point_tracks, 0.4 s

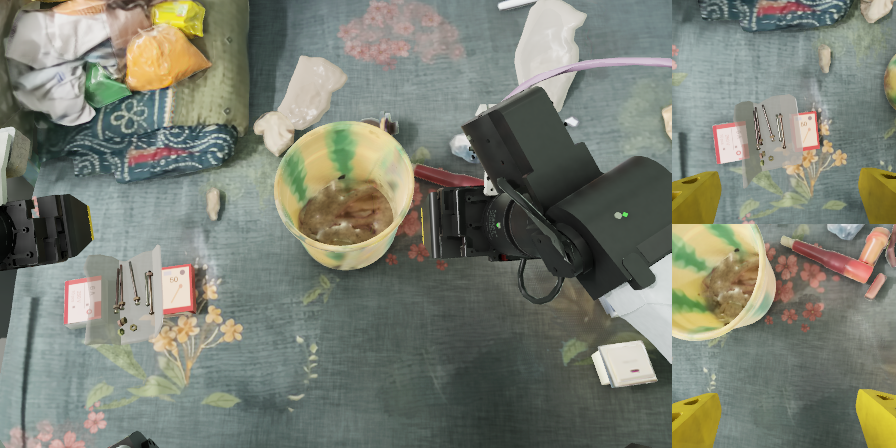R 142 -2 671, -15 0 99, 99 -6 15, 71. L -301 6 700, 21 -5 98, 97 -13 -21, 71. Camera 875, -5 -37 -93
0: (531.5, 222.6, 0.552)
1: (434.7, 224.9, 0.664)
2: (522.8, 219.8, 0.677)
10: (-41.6, 238.3, 0.583)
11: (84.4, 224.4, 0.691)
12: (7.8, 235.9, 0.710)

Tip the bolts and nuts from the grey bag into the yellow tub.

0: (408.4, 237.3, 0.596)
1: (333.3, 234.1, 0.703)
2: (404.6, 236.2, 0.722)
10: (-49.3, 265.3, 0.621)
11: (74.9, 245.5, 0.721)
12: (18.8, 256.9, 0.747)
